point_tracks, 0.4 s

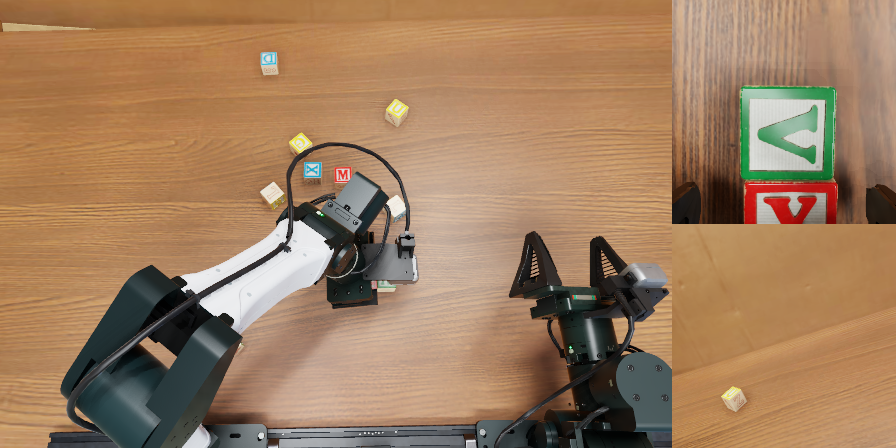R 288 26 613, -5 -94 35, 95 7 31, 97. L 47 89 779, 35 33 88, 2 93 -36, 65. Camera 788, -2 -33 -94
0: (589.5, 343.1, 0.572)
1: (528.8, 242.0, 0.595)
2: (604.4, 247.3, 0.632)
10: (339.7, 260.1, 0.673)
11: (366.8, 307.0, 0.763)
12: (364.3, 254.3, 0.794)

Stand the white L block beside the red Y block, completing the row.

0: (589.5, 343.1, 0.572)
1: (528.7, 242.0, 0.595)
2: (604.4, 247.3, 0.632)
10: (342.6, 236.9, 0.611)
11: (375.3, 283.8, 0.706)
12: (369.5, 226.7, 0.731)
